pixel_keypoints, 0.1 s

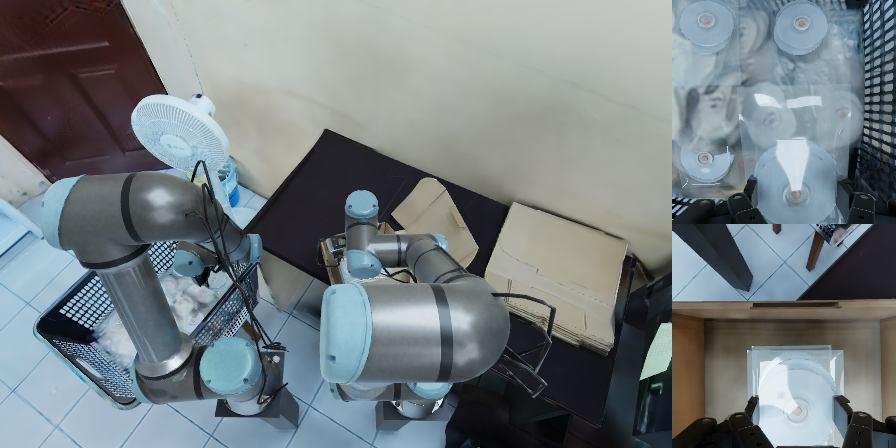R 65 123 1129, 2 54 84, -26 -81 53, 67. L -402 179 1261, -6 66 74, 54 -61 58, 68. Camera 1064, -2 -54 -84

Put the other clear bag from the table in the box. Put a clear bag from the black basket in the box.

R523537511527589506517543515 L361521410375551408363567425
